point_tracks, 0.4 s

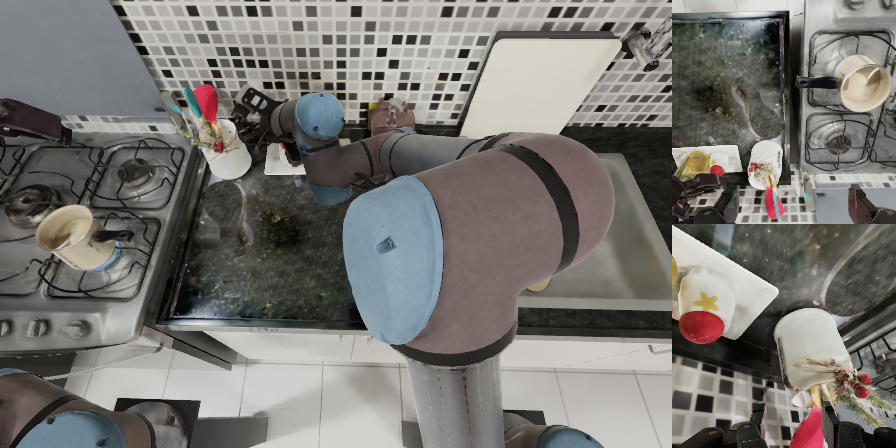R -191 -228 823, -56 -16 82, -76 50 -42, 47. L -400 -115 459, 3 3 100, -100 -4 3, 88. Camera 944, -1 -48 -88
0: (276.9, 125.0, 0.725)
1: (267.9, 123.5, 0.837)
2: (243.8, 134.3, 0.809)
10: (-74.4, 102.8, 0.339)
11: (-3.4, 135.9, 0.461)
12: (74.9, 138.8, 0.457)

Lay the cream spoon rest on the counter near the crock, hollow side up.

0: (329.6, 156.8, 0.661)
1: (325.7, 155.7, 0.783)
2: (297.8, 163.6, 0.763)
